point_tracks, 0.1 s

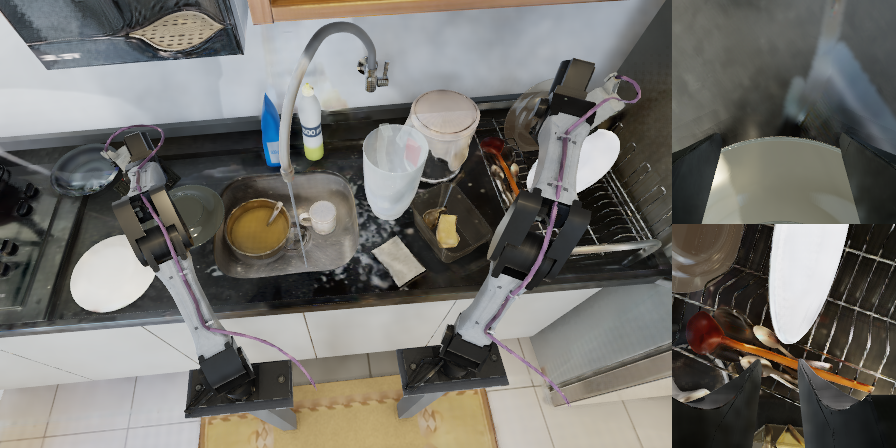R 479 -175 875, 58 -1 81, 44 84 -31, 26. L -513 -77 1110, -53 11 84, 53 -73 43, 87. Camera 1087, -3 -52 -85
0: (541.2, 136.9, 0.778)
1: (543.4, 137.9, 0.882)
2: (556.0, 154.2, 0.868)
10: (162.0, 188.8, 1.009)
11: (169.0, 183.9, 1.133)
12: (141.7, 210.2, 1.088)

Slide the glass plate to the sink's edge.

0: (516.6, 156.5, 0.751)
1: (509.9, 149.6, 0.862)
2: (523.6, 165.9, 0.855)
10: (174.7, 191.8, 1.009)
11: (182.2, 187.4, 1.134)
12: (154.6, 213.4, 1.089)
